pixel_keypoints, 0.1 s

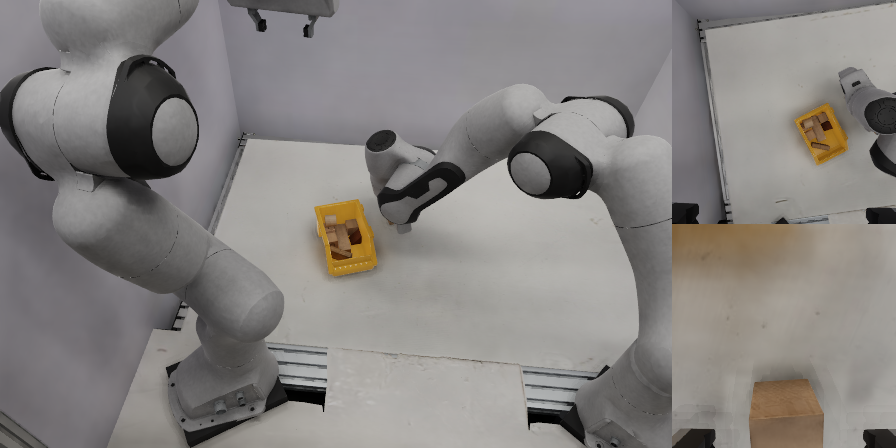R 159 -32 1323, 21 54 82, -24 -78 58, 68. L -94 -360 907, 1 67 74, 97 19 -18, 78. Camera 993, 0 -67 -74

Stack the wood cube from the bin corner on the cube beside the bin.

R557429478567491477556451482 L443121500
